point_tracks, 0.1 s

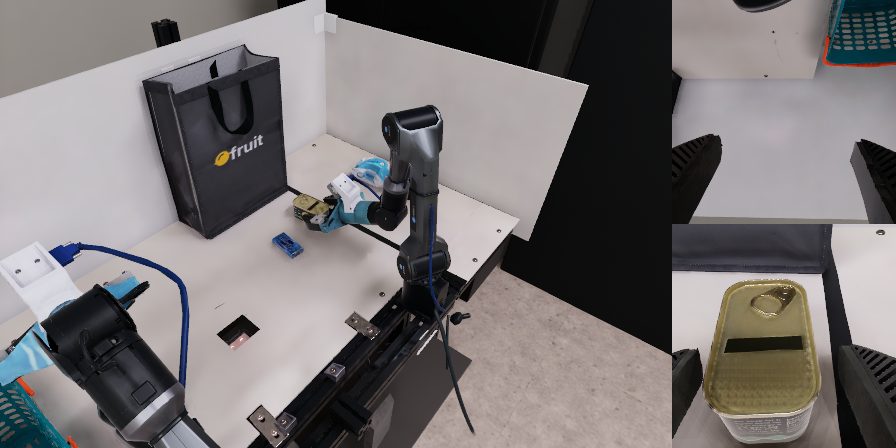R -48 -38 1200, -74 -6 67, 59 -54 60, 79. L -349 131 584, -56 16 81, -66 50 -55, 96. Camera 804, 0 -75 -66
0: (352.5, 211.9, 1.120)
1: (306.5, 219.8, 1.171)
2: (329.2, 200.5, 1.230)
10: (75.3, 327.8, 0.486)
11: (20.3, 354.5, 0.552)
12: (109.3, 298.2, 0.616)

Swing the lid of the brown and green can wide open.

0: (352.4, 212.7, 1.122)
1: (306.8, 220.2, 1.172)
2: (328.3, 202.2, 1.230)
